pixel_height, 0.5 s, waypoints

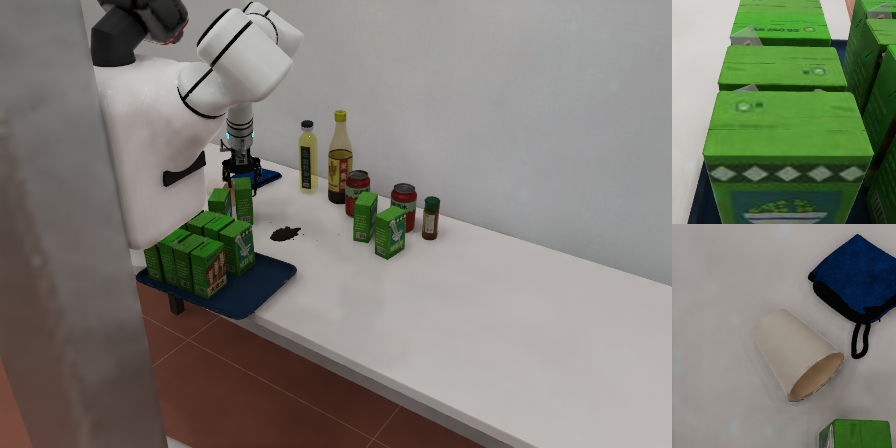R -225 676 1363, -8 91 41, 98 0 19, 56. L -365 773 1180, 63 69 -35, -49 0 -87, 0. Camera 788, 0 51 86, 100 0 0

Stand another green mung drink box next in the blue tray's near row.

R242185099499502500444 L173256015500500500500
